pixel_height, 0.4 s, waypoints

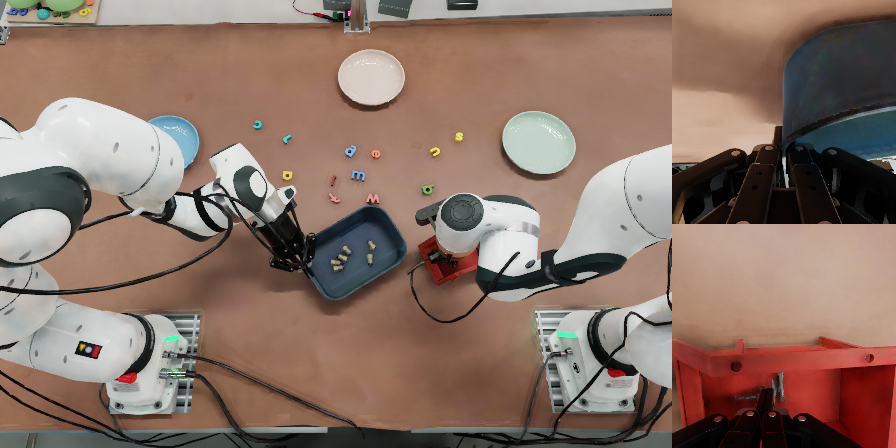R 276 999 261, 20 98 5, 92 -21 34, 2. L -86 975 213, 46 66 -59, 85 -14 50, 5. Camera 1034, -2 94 33, 100 2 0

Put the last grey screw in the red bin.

R453255031502500500499 L309273058500500500495
